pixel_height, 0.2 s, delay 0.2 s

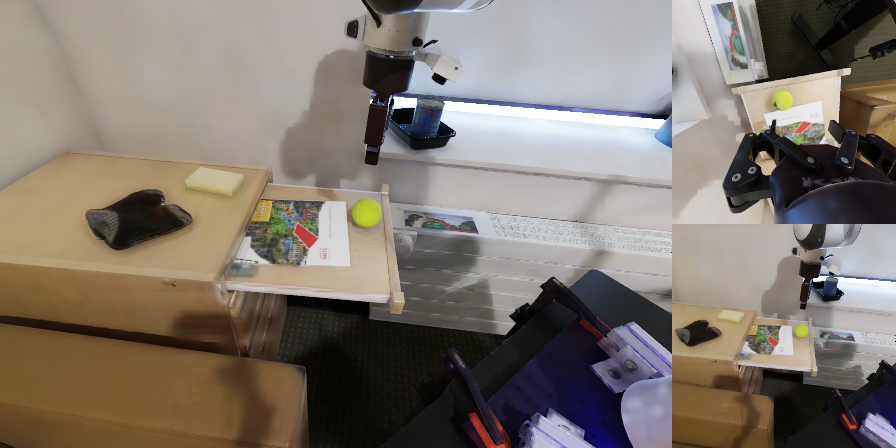R 86 251 511, -1 100 -1, -24 -1 -97, 90. Camera 407, 4 64 77, 100 -6 0

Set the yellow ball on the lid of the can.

R375173101501495499500
